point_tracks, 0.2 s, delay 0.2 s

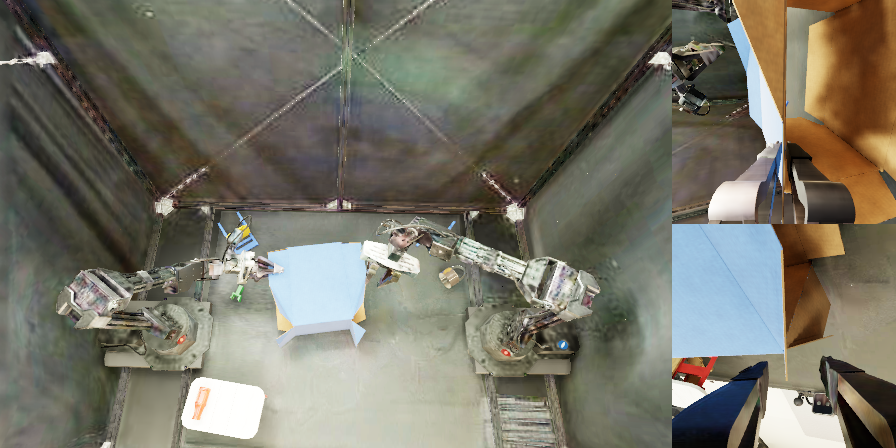R 96 150 1070, -38 64 67, 92 35 18, 26. L -158 129 1143, 94 2 33, -31 45 84, 2. Camera 1239, 1 -44 -90
0: (394.6, 254.7, 0.989)
1: (364.9, 278.9, 1.066)
2: (380.8, 284.6, 1.074)
10: (235.0, 271.1, 1.104)
11: (278.4, 272.0, 1.153)
12: (279.9, 269.1, 1.134)

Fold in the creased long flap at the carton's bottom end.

0: (392.8, 253.9, 0.992)
1: (363.0, 277.6, 1.069)
2: (378.9, 283.6, 1.078)
10: (235.0, 271.2, 1.103)
11: (278.5, 271.8, 1.152)
12: (279.9, 269.3, 1.135)
